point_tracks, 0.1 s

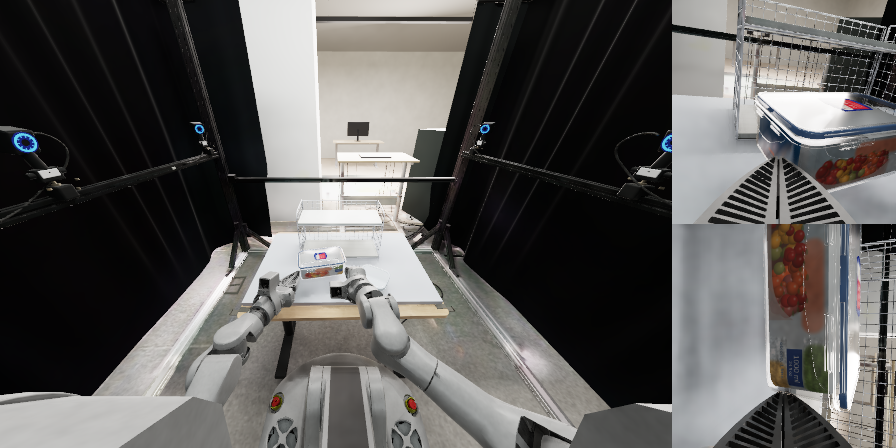R 46 195 778, -15 -4 99, -7 -100 -5, 0. L -154 202 756, 27 -25 93, 96 4 -27, 0. Base. Camera 621, 0 -87 -49
0: (354.3, 280.8, 0.659)
1: (347.2, 273.4, 0.778)
2: (346.9, 268.7, 0.777)
10: (281.6, 291.7, 0.644)
11: (300.1, 274.5, 0.753)
12: (295.6, 274.0, 0.758)
base: (0.000, 0.000, 0.000)

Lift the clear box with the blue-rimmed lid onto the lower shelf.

0: (351.4, 277.8, 0.674)
1: (346.5, 271.0, 0.794)
2: (346.3, 266.4, 0.793)
10: (281.1, 285.0, 0.671)
11: (300.5, 270.0, 0.778)
12: (296.2, 269.2, 0.784)
